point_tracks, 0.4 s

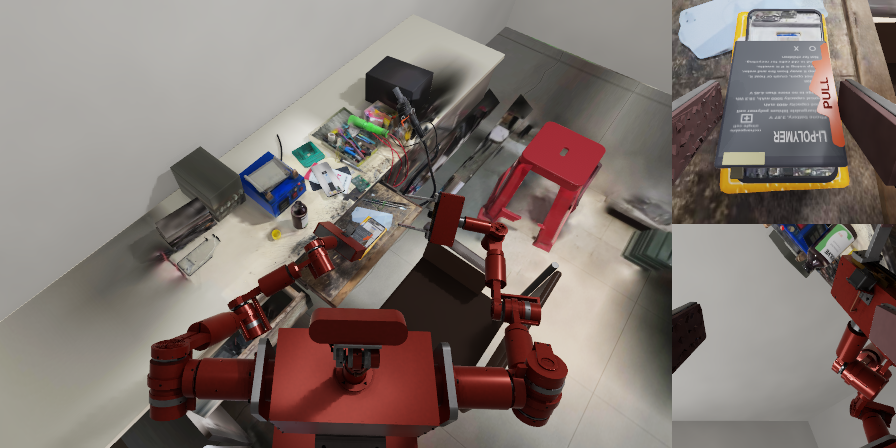R 223 -42 1277, -98 -20 6, -19 96 21, 89. L 73 46 1403, 47 -6 88, 75 55 -36, 64. Camera 1185, 0 -54 -84
0: (442.5, 218.4, 1.270)
1: (409.3, 194.2, 1.265)
2: (401.6, 227.1, 1.288)
10: (341.4, 240.4, 1.297)
11: (366.1, 243.9, 1.388)
12: (347.7, 230.6, 1.418)

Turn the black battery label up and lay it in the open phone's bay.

0: (442.4, 218.4, 1.270)
1: (409.1, 194.4, 1.266)
2: (401.6, 227.0, 1.288)
10: (345.6, 239.9, 1.317)
11: (365.3, 239.9, 1.415)
12: (356.1, 233.2, 1.431)
